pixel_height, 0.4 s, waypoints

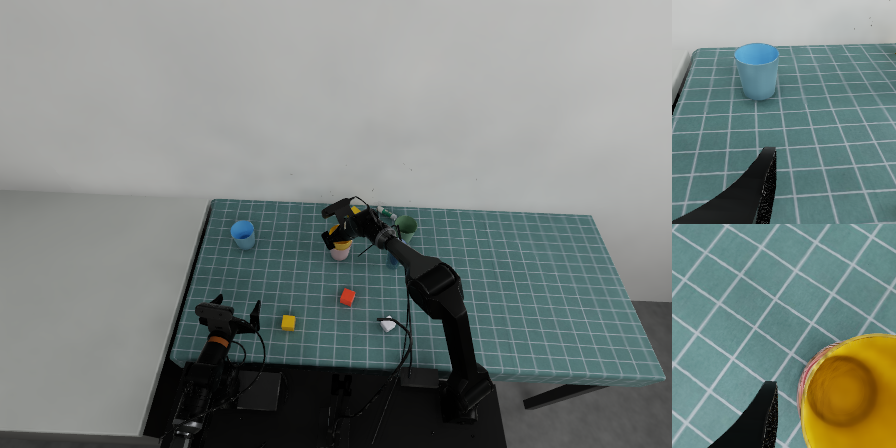R 42 963 629, -25 88 39, 84 0 54, 99. L -233 919 376, 17 36 92, 99 -3 -17, 100. Camera 1086, 2 82 57, 100 -3 0

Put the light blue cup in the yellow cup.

R366238184507508504501 L237260161453485507500
